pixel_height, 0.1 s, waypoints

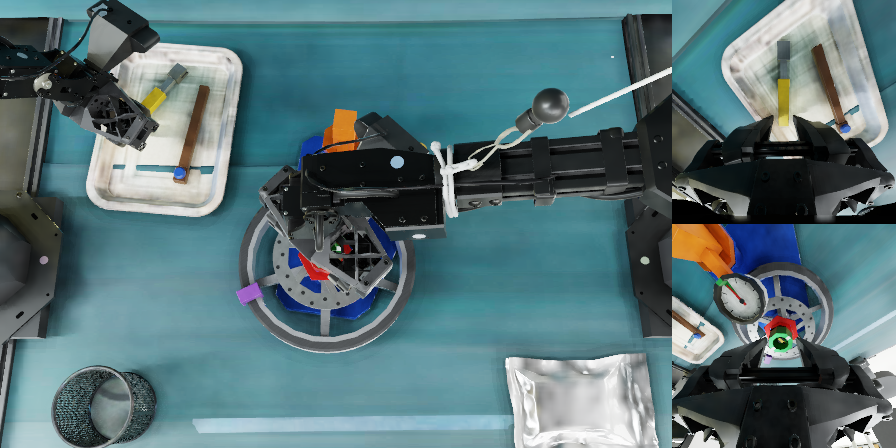R -16 663 162, -1 100 0, 72 1 -70, 51. L -296 754 374, 16 97 21, 81 -1 -58, 33. Camera 775, -1 96 28, 100 1 0

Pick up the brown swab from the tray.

R326251112500501500501 L129119021501500500502
